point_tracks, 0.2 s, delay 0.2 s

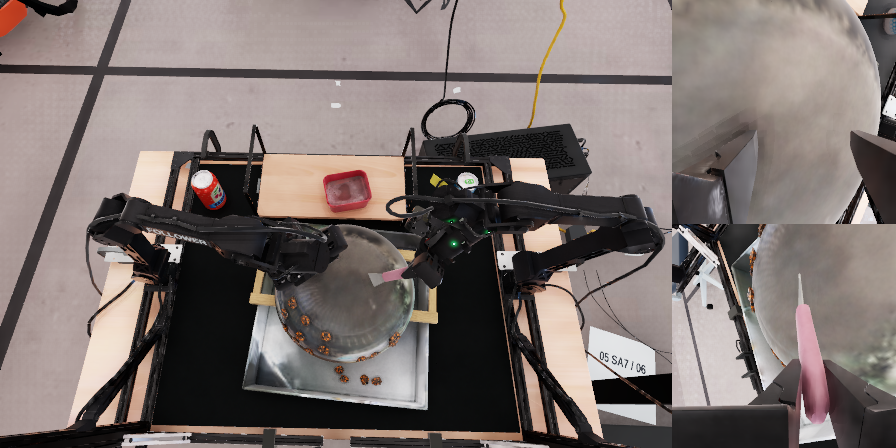R 137 92 782, -63 57 53, 35 -41 84, 11. L -20 79 862, 53 12 84, 75 -53 -39, 49. Camera 1026, -1 -41 -91
0: (455.5, 237.7, 0.718)
1: (405.1, 275.8, 0.769)
2: (408.4, 267.7, 0.795)
10: (291.8, 258.5, 0.761)
11: (338.7, 252.9, 0.849)
12: (314.9, 268.9, 0.876)

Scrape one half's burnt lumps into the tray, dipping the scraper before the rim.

0: (409.6, 194.2, 0.750)
1: (368.9, 229.5, 0.822)
2: (373.0, 225.0, 0.837)
10: (292.5, 258.7, 0.764)
11: (338.8, 253.5, 0.852)
12: (314.4, 269.6, 0.879)
